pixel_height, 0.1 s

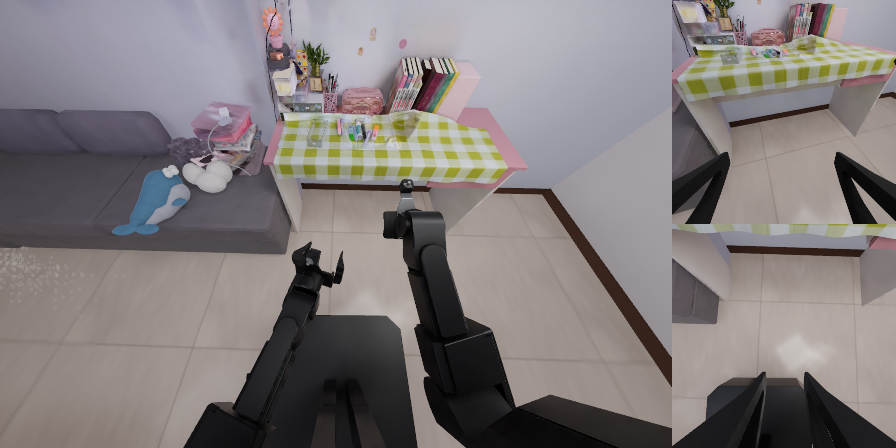R 167 460 269, 1 85 52, 100 0 -1, 34. L -31 513 213, 30 25 92, 95 0 -31, 94. Base. Camera 597, 0 86 51, 100 0 0

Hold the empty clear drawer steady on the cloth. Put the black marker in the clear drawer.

R395224137500500500499 L325250085500500500499 B501500501
